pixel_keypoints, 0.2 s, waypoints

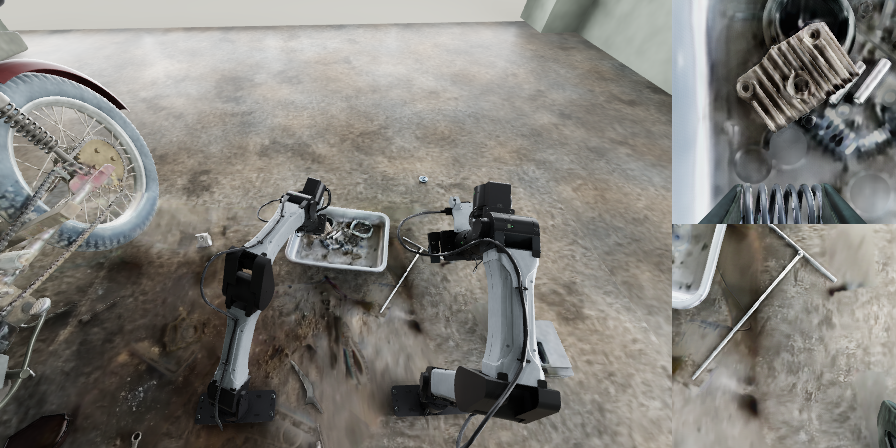R 279 61 695, -1 19 98, 100 -6 2, 98. L -79 19 984, 5 29 96, 99 12 -9, 33. Camera 892, -1 -62 -78

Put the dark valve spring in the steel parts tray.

R638527500590539500638535500 L491494456498508464492507461
